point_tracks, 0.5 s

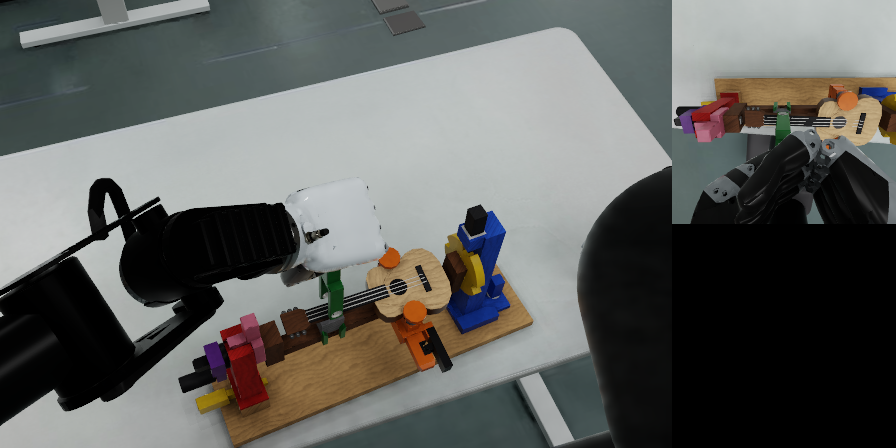R 356 76 949, -41 85 33, -73 -52 44, 33, tips -46 122 179, -51 177 197, -52 124 145, -72 130 134, -91 136 124. L -4 45 738, -1 56 83, 92 -32 23, 14, tips 52 116 185, 55 168 195, 55 125 144, 76 130 135, 96 133 126. Camera 858, 0 -58 -82
0: (658.0, 203.5, 0.909)
1: (625.6, 293.4, 0.937)
2: (589.2, 270.7, 0.960)
3: (-0.046, 0.122, 0.179)
4: (-0.051, 0.177, 0.197)
5: (-0.052, 0.124, 0.145)
6: (-0.072, 0.130, 0.134)
7: (-0.091, 0.136, 0.124)
10: (333.1, 198.8, 0.639)
11: (347.6, 262.5, 0.742)
12: (317.1, 273.5, 0.734)
13: (0.052, 0.116, 0.185)
14: (0.055, 0.168, 0.195)
15: (0.055, 0.125, 0.144)
16: (0.076, 0.130, 0.135)
17: (0.096, 0.133, 0.126)

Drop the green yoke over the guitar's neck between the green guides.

0: (666.2, 204.1, 0.902)
1: (635.3, 293.7, 0.939)
2: (595.1, 268.6, 0.962)
4: (-0.051, 0.176, 0.197)
10: (333.1, 198.9, 0.639)
11: (341.5, 264.7, 0.740)
12: (323.5, 271.3, 0.736)
